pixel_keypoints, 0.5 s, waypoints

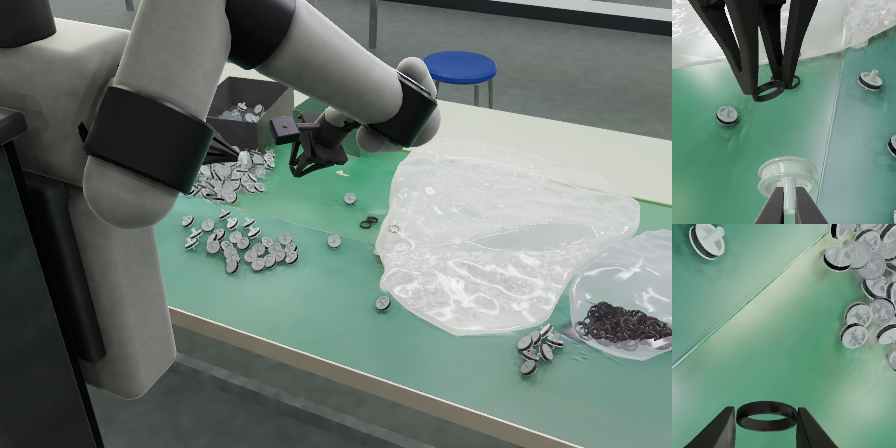R -70 -103 1205, -56 55 62, -35 -84 42, 23. L -186 -123 1193, 94 32 10, -19 75 -64, 4. Camera 692, 0 -83 -55

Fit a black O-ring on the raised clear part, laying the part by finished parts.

R491360503443416496444396497 L333365500395404501399393499
